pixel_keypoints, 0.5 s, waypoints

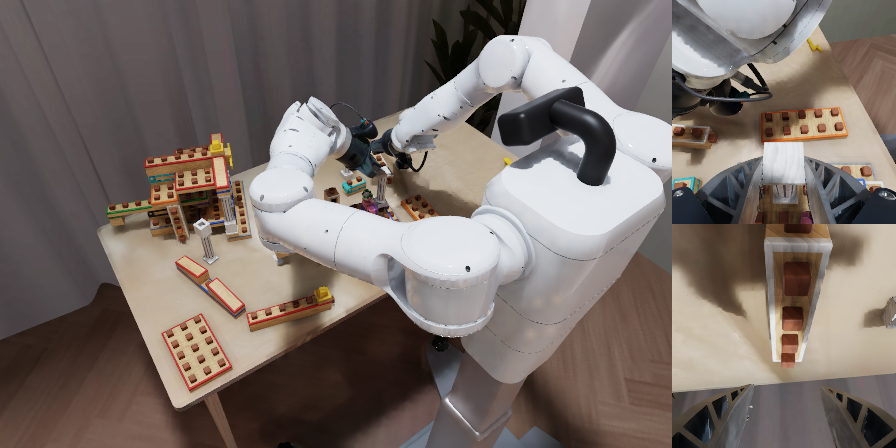R 133 -226 1457, -21 1 98, -95 22 -21, 47. L 107 -130 1209, 65 31 69, 38 66 -65, 28. Camera 957, 0 -70 -71

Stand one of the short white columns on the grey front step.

R558376500556383501532390500 L513395505545427512542420498
